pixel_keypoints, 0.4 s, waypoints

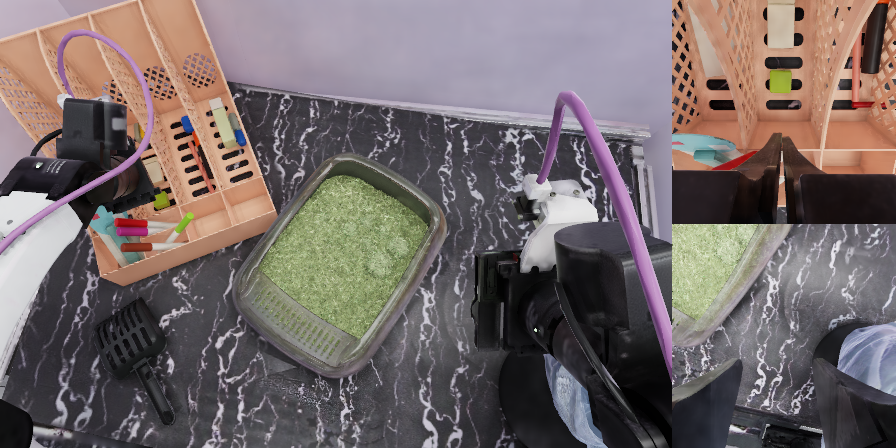R 191 90 488, -6 -24 97, 100 -8 4, 61. L -318 -52 711, -20 -17 96, 92 -36 13, 0. Camera 775, 0 -33 -94

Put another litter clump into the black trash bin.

R587559781544515723598518718 L289467500
